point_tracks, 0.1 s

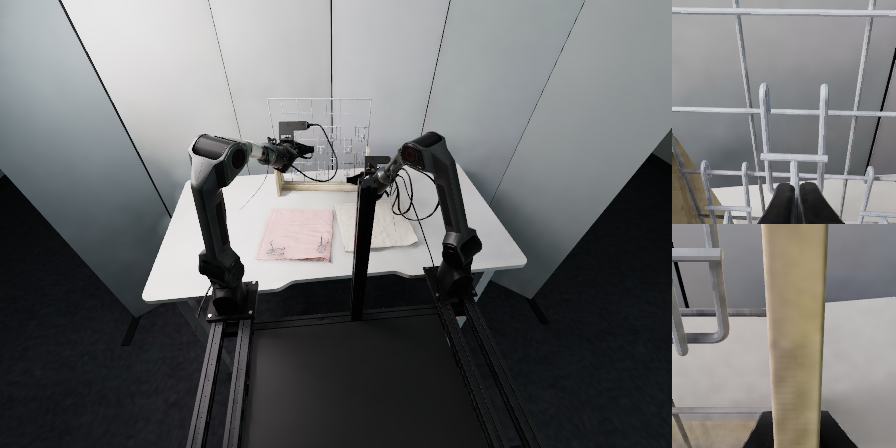R 121 -188 1186, 1 -34 94, 100 0 -1, 11. L -157 -271 1062, -4 -39 92, 100 -3 3, 2. Camera 780, 0 -72 -70
0: (370.1, 182.3, 1.073)
1: (363.0, 175.6, 1.186)
2: (371.1, 175.6, 1.186)
10: (287.3, 152.2, 0.951)
11: (294.0, 146.1, 1.062)
12: (287.7, 146.2, 1.061)

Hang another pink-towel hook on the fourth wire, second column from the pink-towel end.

0: (369.7, 182.3, 1.072)
1: (364.0, 175.6, 1.184)
2: (369.1, 175.6, 1.184)
10: (288.8, 152.0, 0.961)
11: (294.9, 145.9, 1.072)
12: (289.2, 146.0, 1.071)
